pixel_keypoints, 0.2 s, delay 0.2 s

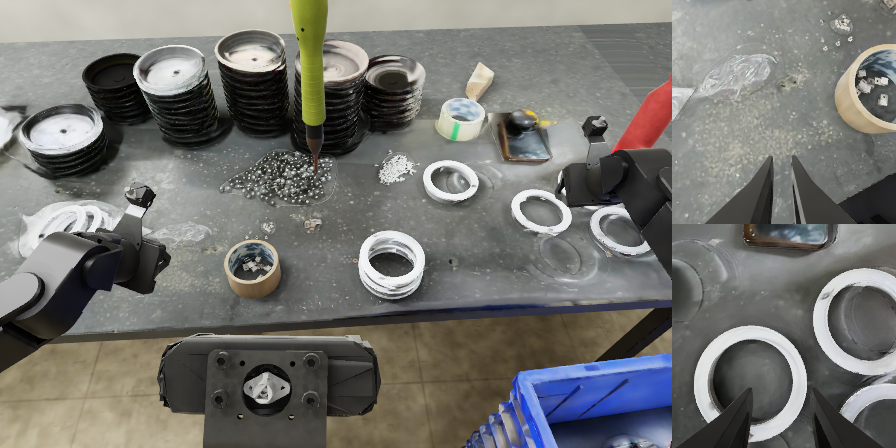R 416 -55 804, -5 12 99, 100 -6 6, 39. L -267 54 691, 21 6 98, 93 28 -22, 12. Camera 665, 0 -63 -78

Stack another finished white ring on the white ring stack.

R772445540715466535749464533 L271555500336558499316547501
